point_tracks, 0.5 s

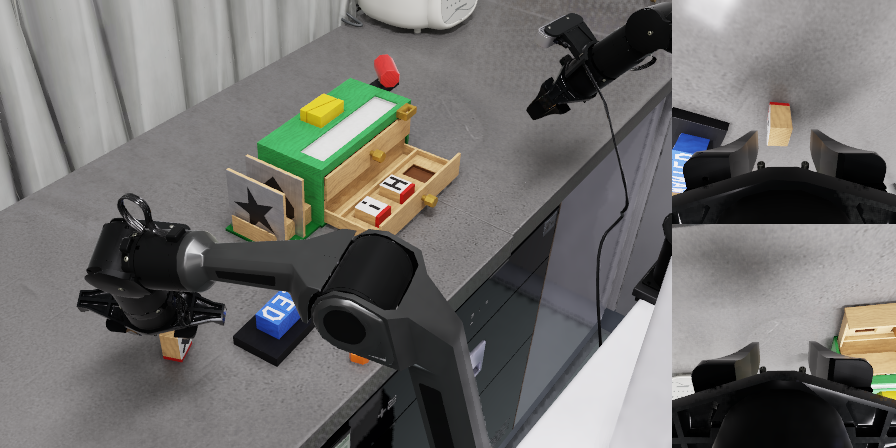R 324 -186 1305, -45 34 83, -70 45 -56, 47. L -208 122 1011, -2 41 91, -99 -10 2, 51. Camera 806, 0 -78 -63
0: (600.3, 65.7, 1.206)
1: (557.6, 96.3, 1.324)
2: (533.3, 112.2, 1.286)
10: (143.6, 292.4, 0.902)
11: (133.4, 323.1, 1.012)
12: (191.8, 329.2, 1.010)

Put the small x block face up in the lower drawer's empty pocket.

10: (144.2, 288.5, 0.907)
11: (137.2, 314.0, 1.021)
12: (196.2, 318.5, 1.018)
